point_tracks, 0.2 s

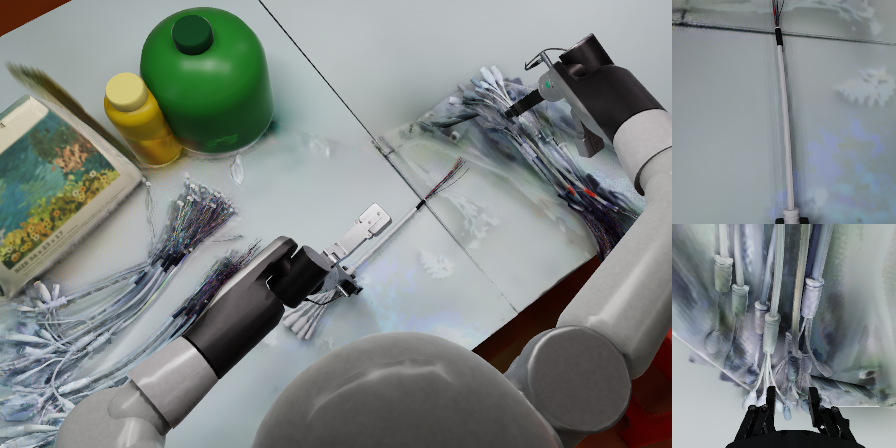R 376 -239 1161, -14 8 99, -81 56 -16, 31. L 20 99 1098, 31 7 95, 68 69 -27, 15. Camera 1091, 0 -35 -94
0: (547.8, 89.6, 1.043)
1: (527.5, 101.4, 1.165)
2: (508.6, 114.7, 1.157)
10: (326.3, 276.0, 0.984)
11: (352.1, 281.0, 1.094)
12: (340.0, 268.4, 1.103)

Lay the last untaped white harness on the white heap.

0: (547.9, 89.6, 1.043)
1: (527.7, 101.3, 1.166)
2: (508.5, 114.8, 1.157)
10: (302.6, 274.9, 0.938)
11: (330.6, 275.4, 1.049)
12: (323.5, 267.7, 1.054)
